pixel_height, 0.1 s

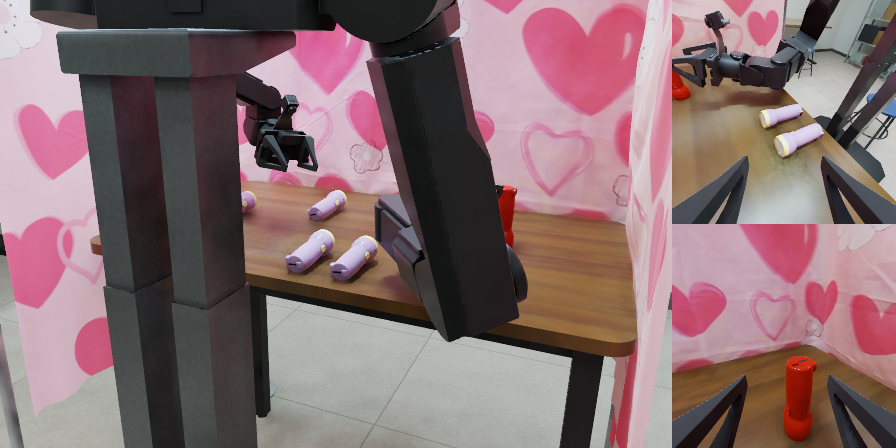R 266 253 1028, 77 -11 63, 63 0 -78, 73. L -71 229 1100, 50 33 -80, -82 -11 -56, 65. Camera 377, 0 30 95, 100 0 0

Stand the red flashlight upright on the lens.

R483189121499501500502 L299166148500500500501
